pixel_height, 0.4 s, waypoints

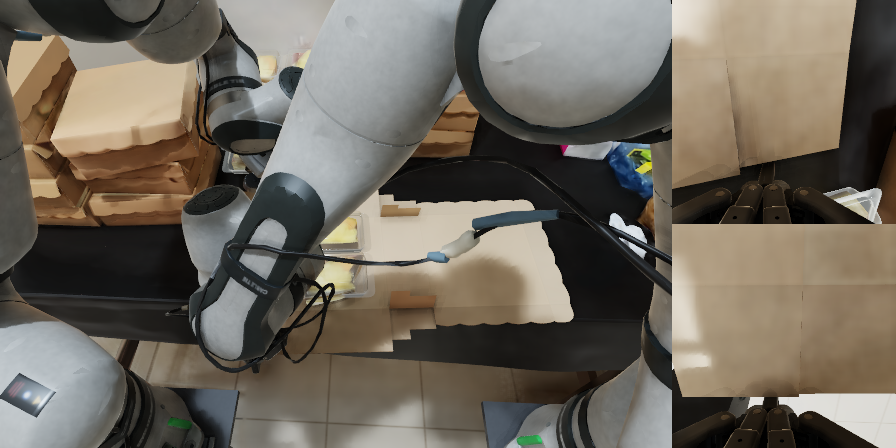R -160 725 233, 1 97 -26, 100 -1 1, 0. L -166 709 632, -29 92 25, -95 -30 -2, 0. Camera 724, -2 81 59, 100 3 0

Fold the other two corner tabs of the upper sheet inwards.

R257359000500499501501 L271189017500500500500
